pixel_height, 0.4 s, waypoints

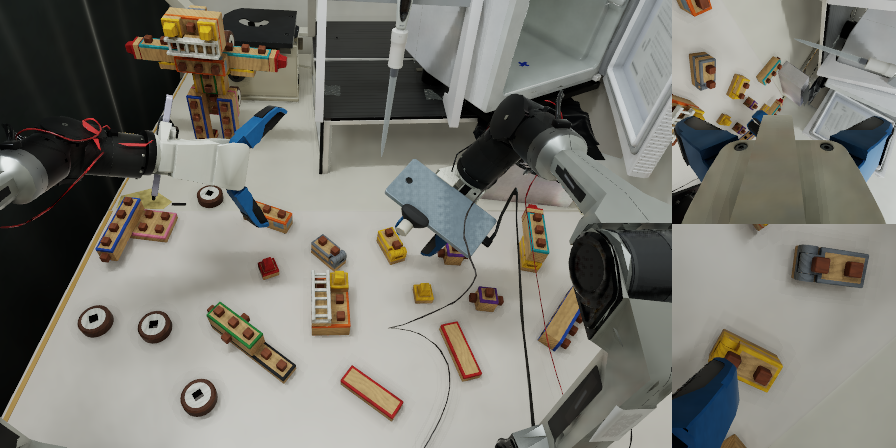R 163 607 506, -31 95 9, -76 -30 57, 41. L -65 487 540, 80 43 41, 15 -81 56, 47. Camera 705, 4 75 66, 100 -5 0

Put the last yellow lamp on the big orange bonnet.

R429255086480553500501 L279169217500500500501
